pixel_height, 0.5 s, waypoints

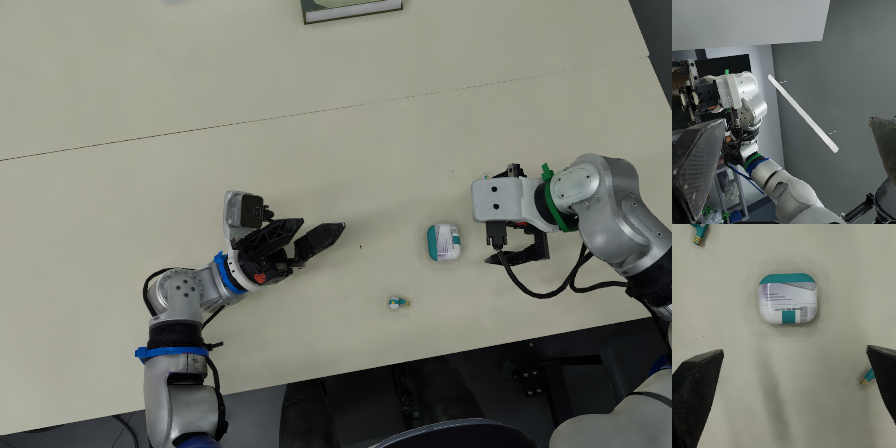R 181 676 180, -42 91 -2, -3 1 100, 81. L -35 580 156, 79 -52 32, -48 -86 -20, 81. Camera 763, -2 96 26, 100 2 0

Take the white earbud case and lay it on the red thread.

done
